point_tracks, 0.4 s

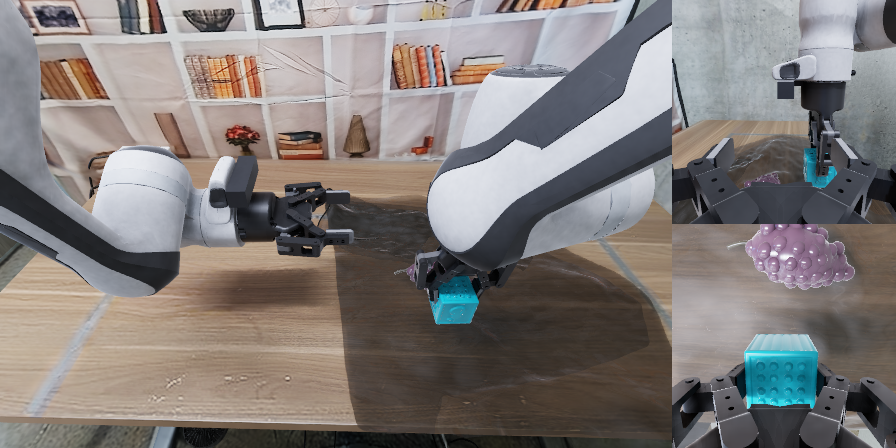R 181 109 535, 0 76 65, 100 -2 2, 47. L 17 -13 517, 100 -2 1, 2 65 -76, 85. Camera 536, 0 -76 -65
0: (473.2, 236.8, 0.457)
1: (431.7, 294.9, 0.534)
2: (475.0, 293.9, 0.535)
10: (266.6, 216.9, 0.515)
11: (349.0, 239.4, 0.477)
12: (345.7, 195.0, 0.557)

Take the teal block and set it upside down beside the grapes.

0: (463.6, 259.7, 0.489)
1: (437.8, 311.1, 0.567)
2: (454.3, 310.8, 0.567)
10: (266.7, 216.9, 0.515)
11: (349.1, 239.5, 0.477)
12: (345.8, 195.0, 0.557)
